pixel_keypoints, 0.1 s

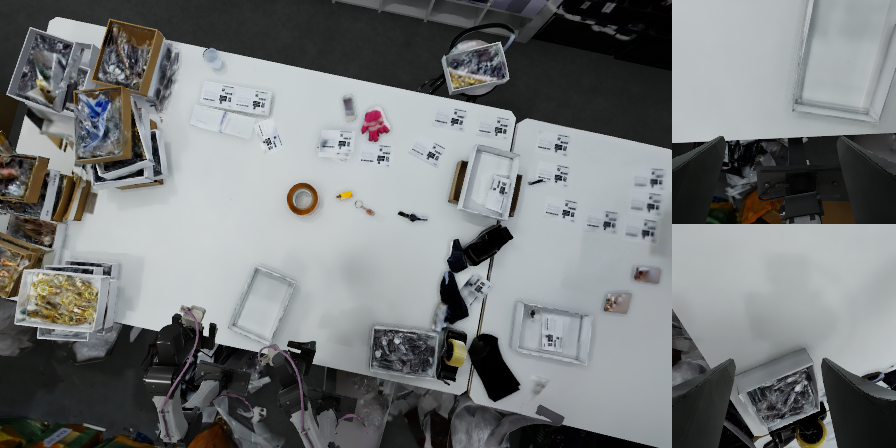R -96 466 1281, 4 -27 96, 28 -92 -27, 68. L -449 346 1180, 14 -42 90, 97 25 -3, 87. Camera 1503, 0 -5 -100

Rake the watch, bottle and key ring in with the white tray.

R463719513469699511469673513
